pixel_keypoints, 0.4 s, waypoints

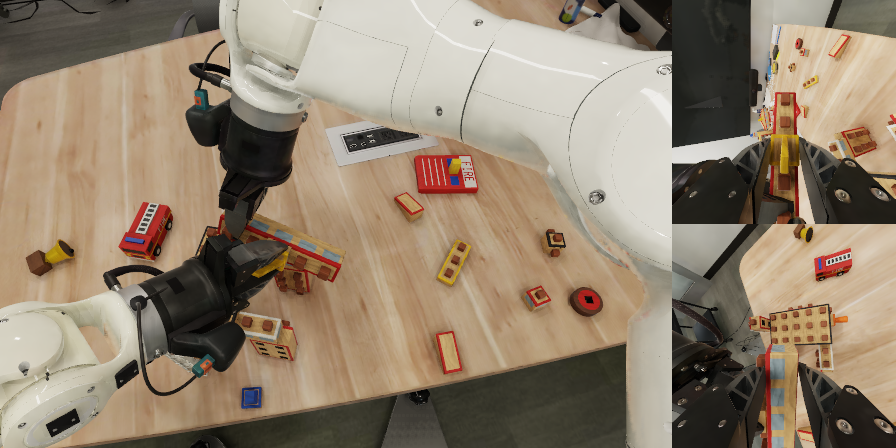R -111 -1 524, -30 72 63, 23 -59 78, 32. L -75 40 507, 67 -30 67, -31 72 63, 31. Camera 744, 0 -51 -86

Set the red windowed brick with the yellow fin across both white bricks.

R431380500402522492422478508 L347611501436557483439541520
